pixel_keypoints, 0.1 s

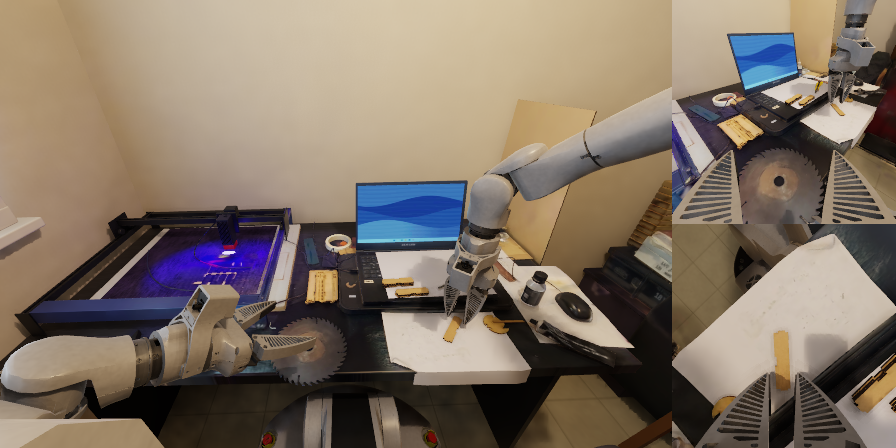R 305 226 677, 1 87 49, -76 -31 57, 32. L -92 199 545, 63 9 77, 71 34 -62, 119. Base. Camera 571, -2 -87 -49

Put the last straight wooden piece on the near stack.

R631582504633646502609628507 L400668500476676504436621497 B500500500
